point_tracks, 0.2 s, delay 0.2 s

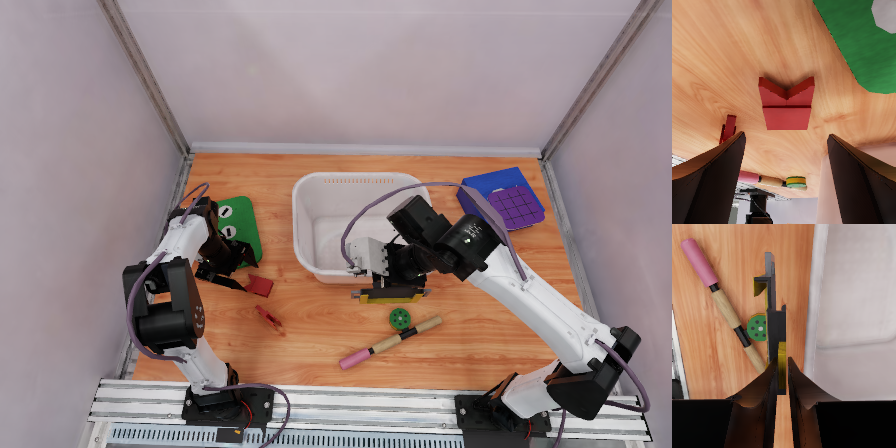R 116 110 783, -46 35 81, -2 -92 39, 6. L -228 133 986, 18 54 83, 32 -82 47, 65. Camera 970, -1 -51 -86
0: (432.9, 262.3, 0.686)
1: (393.8, 284.8, 0.778)
2: (392.8, 272.3, 0.788)
10: (227.0, 254.1, 0.887)
11: (253.3, 261.8, 1.006)
12: (239.0, 291.6, 0.966)

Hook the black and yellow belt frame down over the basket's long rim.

0: (409.0, 251.3, 0.696)
1: (371.6, 270.0, 0.791)
2: (371.5, 260.5, 0.798)
10: (227.0, 254.0, 0.887)
11: (253.4, 261.7, 1.007)
12: (239.0, 291.6, 0.966)
